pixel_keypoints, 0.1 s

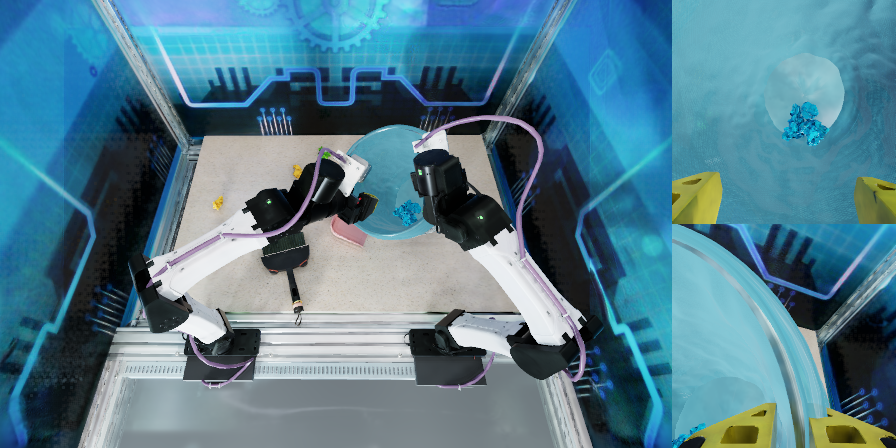R 225 -133 723, 24 -60 76, 90 -17 -41, 8. L 55 -71 750, 63 -25 73, 72 55 -43, 57. Camera 967, -1 -50 -87

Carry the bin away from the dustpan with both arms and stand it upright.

R603452500598410497607407502 L486480512533458502502442509
